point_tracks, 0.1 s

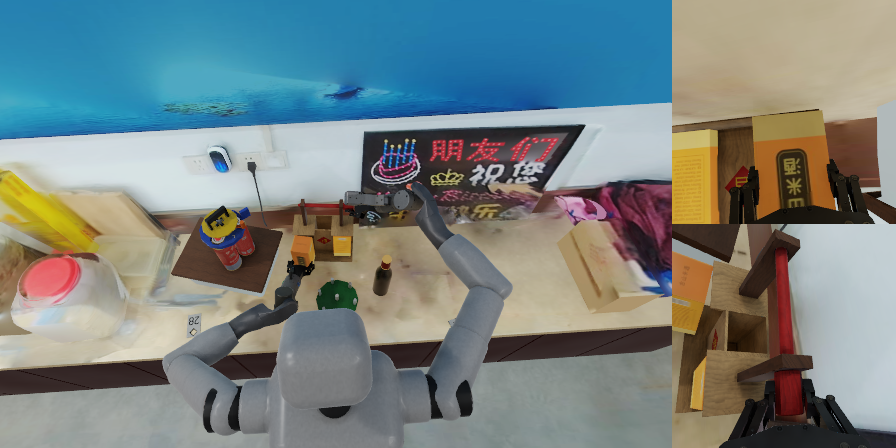R 44 -63 1206, -68 2 73, 3 -100 5, 25. L -130 149 1320, 14 -36 92, -99 -12 10, 62. Camera 1249, -2 -55 -83
0: (374.6, 204.1, 1.118)
1: (348.4, 212.6, 1.205)
2: (348.7, 199.7, 1.207)
10: (294.5, 278.6, 1.209)
11: (291.9, 261.3, 1.324)
12: (312.8, 264.2, 1.315)

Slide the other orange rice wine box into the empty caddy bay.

0: (374.6, 205.0, 1.120)
1: (348.8, 210.1, 1.208)
2: (348.9, 204.5, 1.210)
10: (294.8, 275.8, 1.216)
11: (297.3, 259.6, 1.329)
12: (307.8, 261.1, 1.325)
